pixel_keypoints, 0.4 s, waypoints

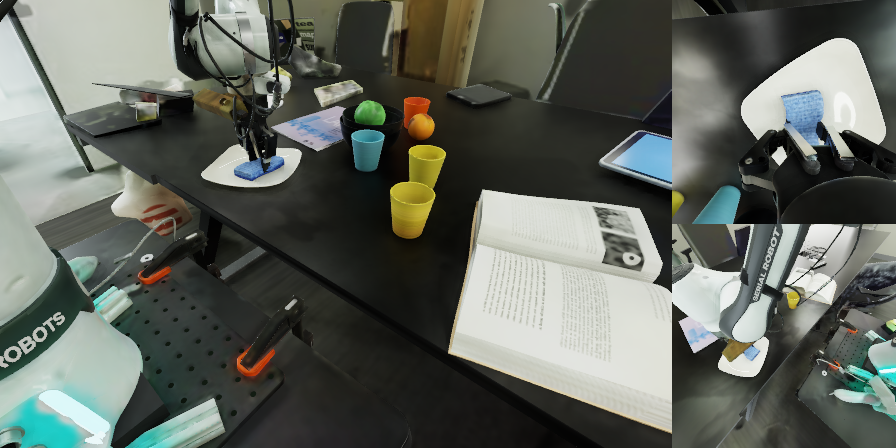R -185 -145 831, 1 81 58, -72 -40 57, 47. Camera 395, 0 -81 -59

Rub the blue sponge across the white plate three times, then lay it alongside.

R421339495431415511424411483
